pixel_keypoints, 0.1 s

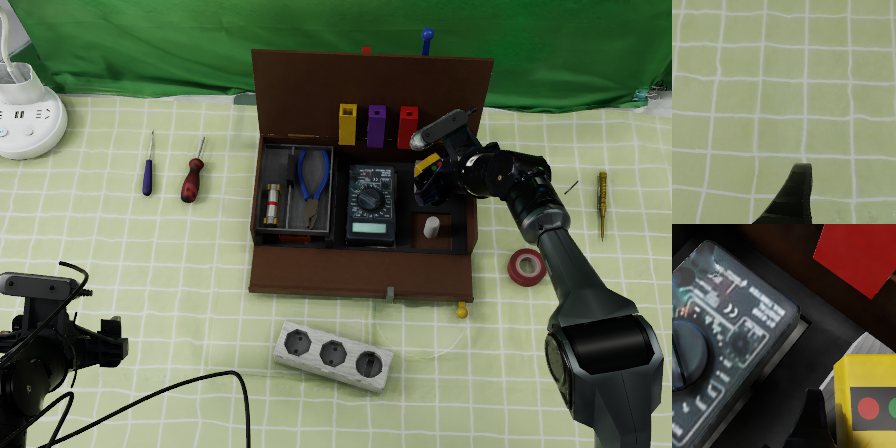R 150 -77 1101, -33 -6 94, 81 -53 25, 52. L -304 123 884, 4 -17 99, 100 5 -3, 72. Camera 1027, 0 -42 -91

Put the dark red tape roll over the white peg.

R647419477585439479625399480 L209702500291654500213647500
